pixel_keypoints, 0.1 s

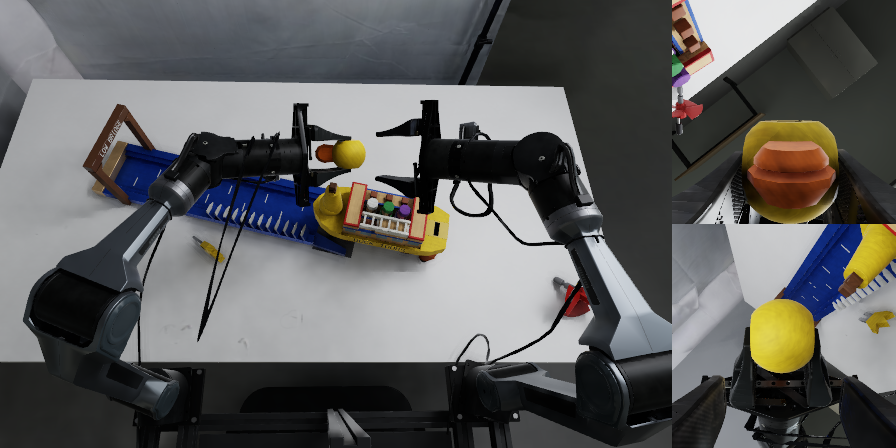R 79 -106 637, -80 -14 59, 2 97 25, 61. L 9 -117 684, 92 -11 38, 0 -96 -27, 46. Camera 851, 2 -38 -92

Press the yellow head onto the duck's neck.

R623405510551362512550435509 L436401499505387507506405488
